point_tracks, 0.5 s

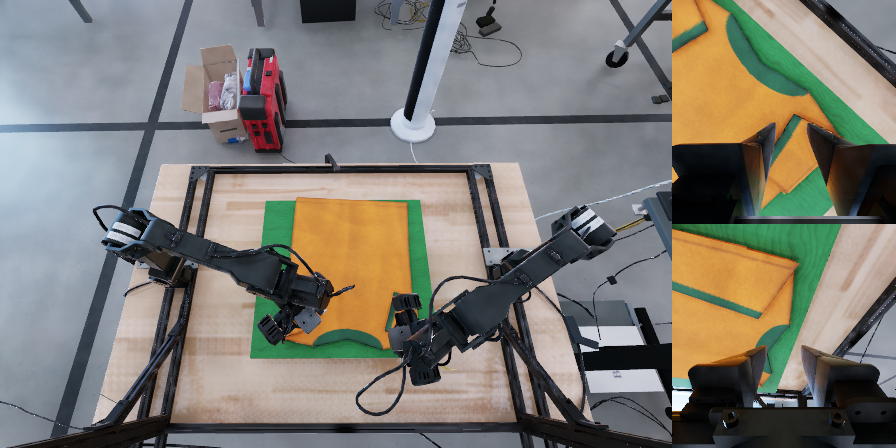R 136 266 742, -44 44 79, 17 90 -41, 36. L -71 224 780, 24 60 76, -73 63 -26, 35. Camera 931, -1 -42 -91
0: (431.9, 332.7, 0.647)
1: (393.5, 329.3, 0.753)
2: (399.5, 355.2, 0.730)
10: (288.0, 296.6, 0.689)
11: (297.1, 326.8, 0.773)
12: (314.7, 310.5, 0.787)

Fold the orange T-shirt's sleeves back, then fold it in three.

0: (431.9, 332.6, 0.647)
1: (393.5, 329.2, 0.753)
2: (399.5, 355.3, 0.730)
10: (280.8, 306.1, 0.683)
11: (296.6, 336.3, 0.764)
12: (311.0, 315.7, 0.782)
